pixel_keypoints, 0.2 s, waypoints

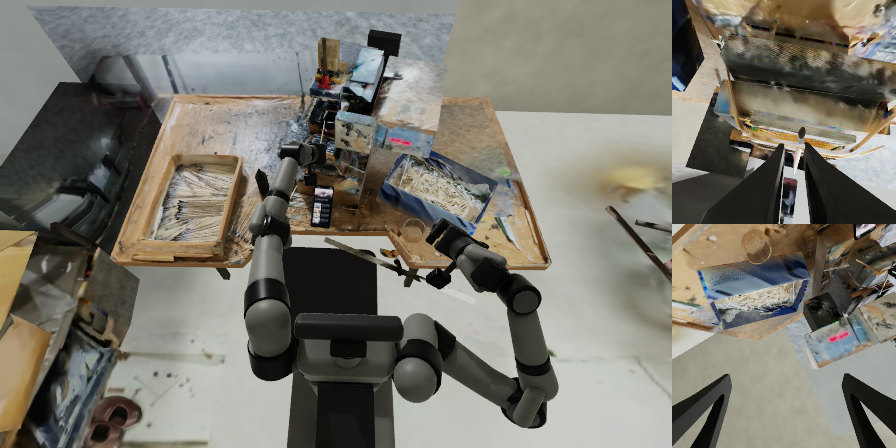R 280 26 864, 1 -31 95, -86 -49 -15, 89. L -61 -255 1259, 25 -21 94, -97 -8 24, 16. Camera 1192, -1 -52 -86

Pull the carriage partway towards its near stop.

L472395499477393500489394498
